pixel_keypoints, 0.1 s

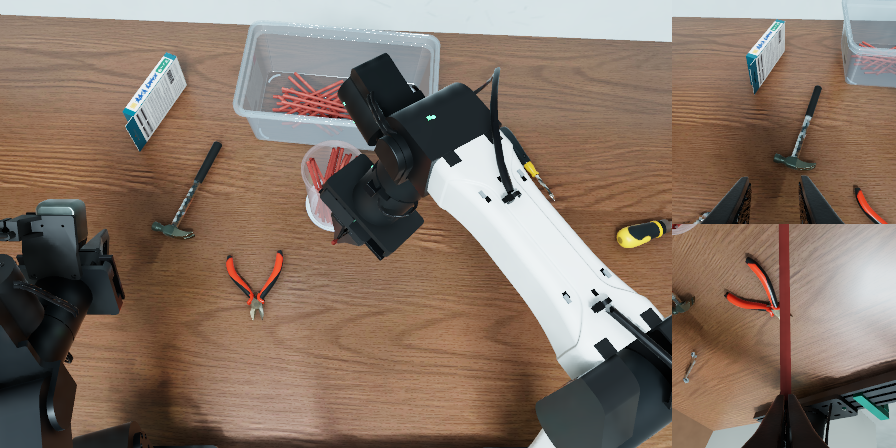R 8 12 693, -40 41 82, 67 74 -5, 2. L -281 18 675, 0 -61 79, 100 0 0, 23. Camera 858, 0 -40 -91

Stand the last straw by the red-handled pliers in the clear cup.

R571384477497452460504472460 L218637500279523500238523500
